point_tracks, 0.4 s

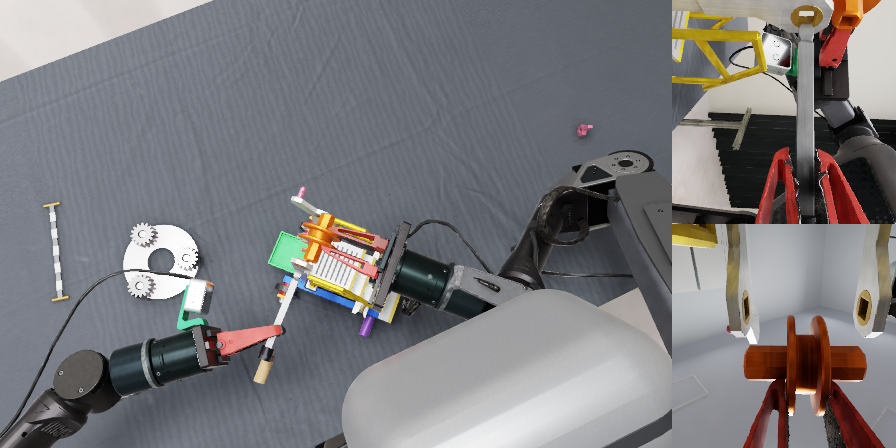R 1 24 635, -93 -35 10, -37 91 -21, 19. L -85 139 648, 96 -26 6, 0 -25 -97, 9. Camera 923, 0 -23 -97
0: (427.0, 277.8, 0.623)
1: (342.2, 228.9, 0.639)
2: (330.8, 257.2, 0.630)
10: (178.1, 358.8, 0.640)
11: (268.4, 332.2, 0.634)
12: (271.4, 333.0, 0.662)

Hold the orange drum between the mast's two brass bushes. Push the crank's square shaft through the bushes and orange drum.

0: (424.7, 278.3, 0.623)
1: (337.8, 235.2, 0.638)
2: (331.7, 249.6, 0.634)
10: (178.6, 357.2, 0.641)
11: (269.2, 330.6, 0.638)
12: (271.3, 331.2, 0.658)
